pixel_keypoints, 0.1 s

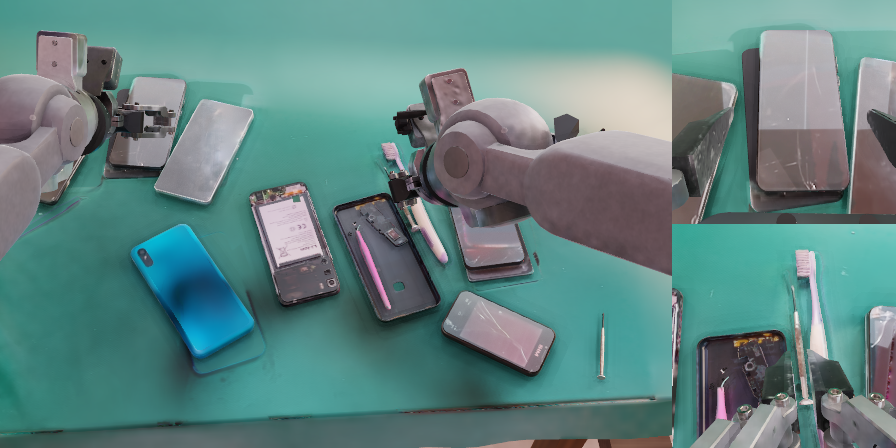R 84 -38 1013, -17 7 98, 95 -27 19, 13. L -254 -137 1065, 9 -17 98, 99 9 -7, 88. Camera 853, 0 -57 -82

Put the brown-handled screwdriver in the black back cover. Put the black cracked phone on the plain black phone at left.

R592421520553446518574437517 L264345500342342500255331500
